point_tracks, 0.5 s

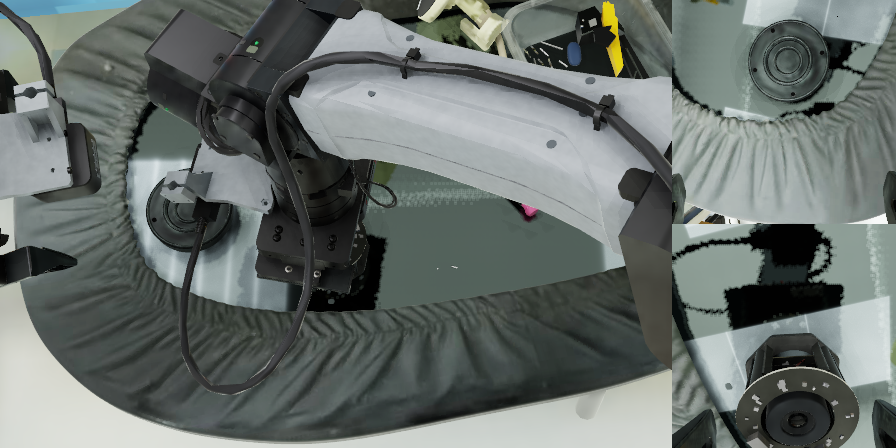R -6 9 702, 8 38 92, 21 -91 36, 76. L -211 -21 656, 45 10 89, 20 96 -21, 97. Camera 700, -7 -37 -93
0: (311.8, 168.5, 0.591)
1: (314.9, 293.0, 0.685)
2: (340.5, 180.2, 0.719)
10: (-95.8, 171.4, 0.549)
11: (59.6, 273.5, 0.643)
12: (37.9, 121.3, 0.668)

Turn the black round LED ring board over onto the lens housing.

0: (313.0, 169.9, 0.592)
1: (317.2, 291.2, 0.686)
2: (341.4, 184.5, 0.719)
10: (-96.0, 171.1, 0.549)
11: (59.5, 274.0, 0.643)
12: (37.7, 120.6, 0.668)
